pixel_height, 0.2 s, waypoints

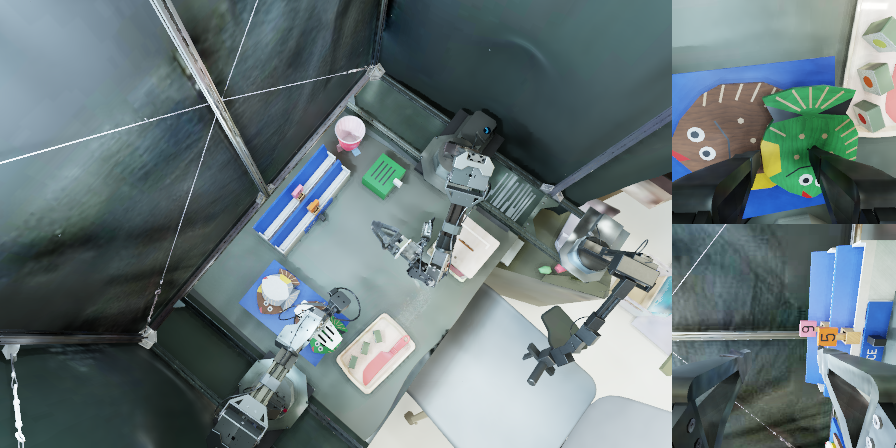R 102 1304 292, -71 2 71, 1 100 -1, 53. L -58 1400 0, 7 99 -9, 71 -11 -69, 42. Camera 1511, -1 97 22, 100 1 0

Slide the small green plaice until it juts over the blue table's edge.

R375226207500500500501 L322334110500501499499
